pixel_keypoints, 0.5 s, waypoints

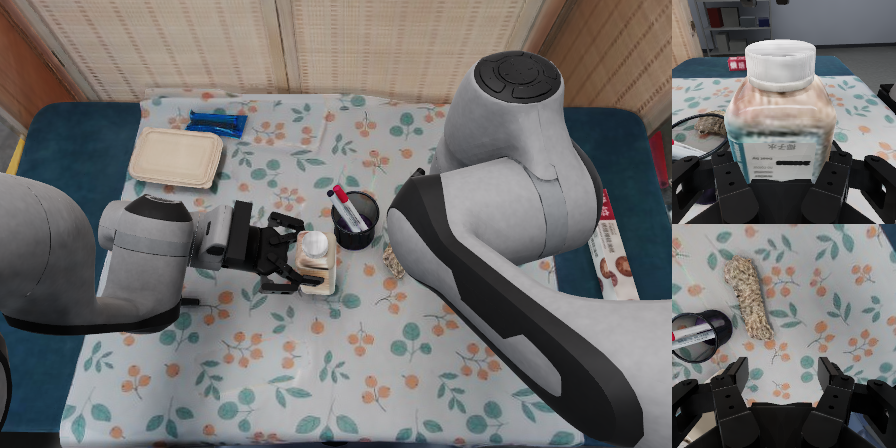R 157 8 674, 2 40 92, 75 60 -28, 62. L -32 62 771, 94 19 29, -6 92 -39, 60. Camera 865, -2 -40 -91

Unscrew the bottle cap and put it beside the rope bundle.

R560456499535484501568540497 L415544528481584531483539518
